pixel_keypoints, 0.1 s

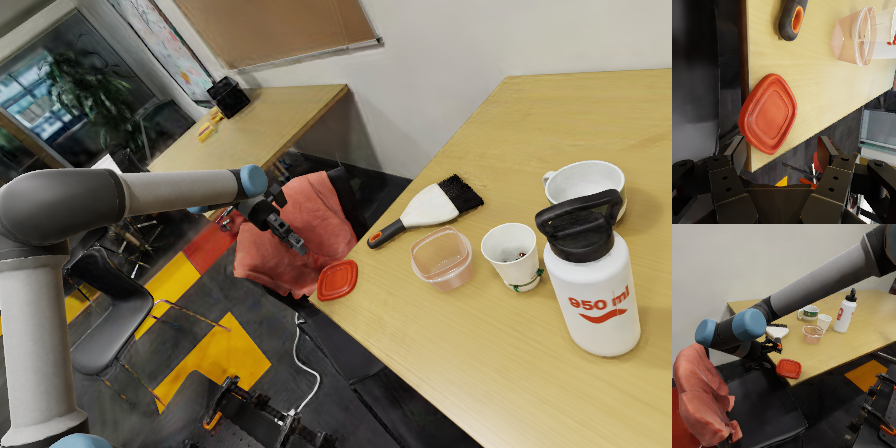R -93 57 1015, 75 60 -29, -6 -37 -93, 63. Camera 655, -51 -65 -56

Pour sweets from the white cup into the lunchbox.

R425473428461526458461508430
